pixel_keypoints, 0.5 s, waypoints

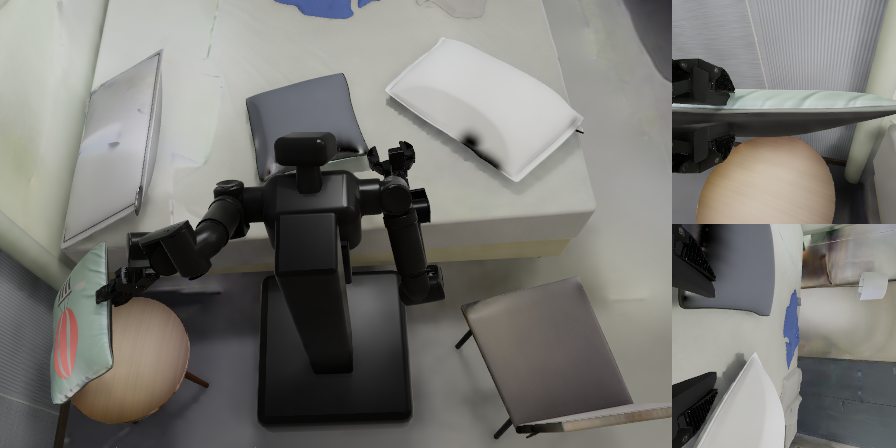R 175 -282 2087, -15 -74 66, 98 -19 0, 82. L -685 231 1804, -70 50 51, 68 23 70, 19. Camera 1953, -6 -45 -89

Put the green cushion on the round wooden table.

L298637533280659530274657538
